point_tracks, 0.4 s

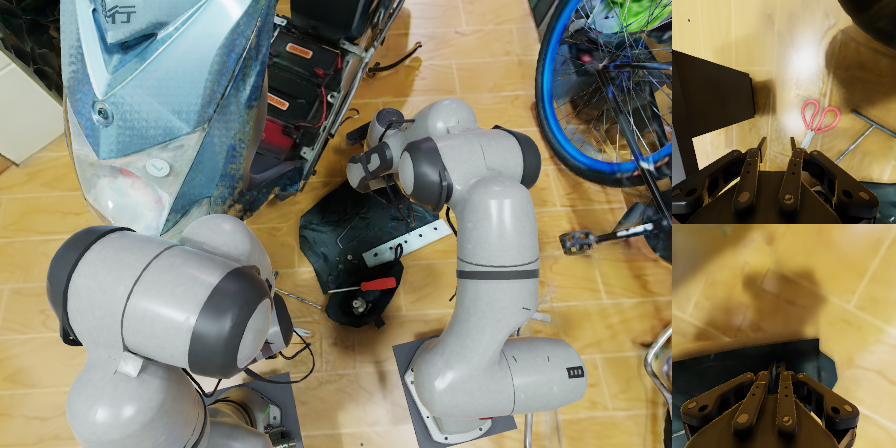R 114 -165 1305, -5 24 97, 86 -48 16, 12. L -156 309 1036, 5 60 80, -14 -79 60, 40. Camera 1212, 0 -31 -95
0: (376.2, 158.5, 1.189)
1: (366.8, 175.5, 1.302)
2: (375.0, 171.0, 1.307)
10: (266.8, 324.9, 0.940)
11: (275.1, 332.5, 1.054)
12: (276.2, 354.9, 1.018)

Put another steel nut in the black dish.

0: (376.4, 157.8, 1.175)
1: (368.4, 174.3, 1.290)
2: (373.7, 171.4, 1.293)
10: (266.8, 324.9, 0.940)
11: (275.1, 332.4, 1.054)
12: (276.2, 355.0, 1.018)
